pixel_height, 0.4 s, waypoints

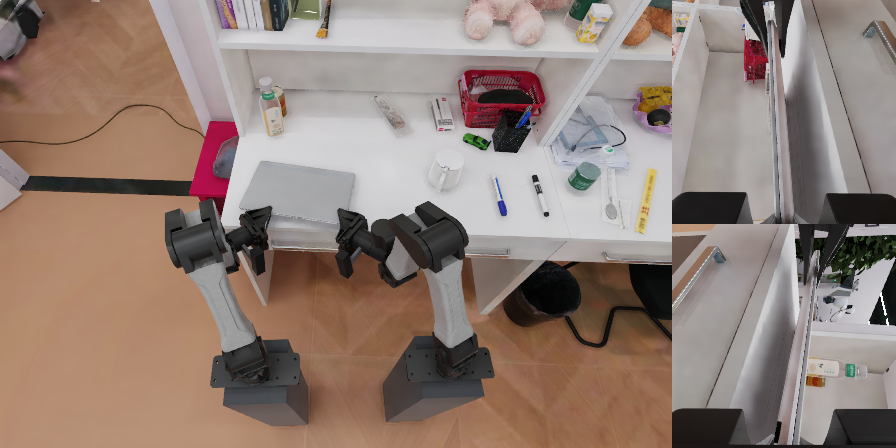R 18 919 579, -77 21 60, -16 -98 14, 15. L -190 913 585, 79 16 60, -10 99 -13, 12. Camera 959, 0 86 51, 100 0 0

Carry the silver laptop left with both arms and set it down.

R343215035497500500485 L269212037495499498488
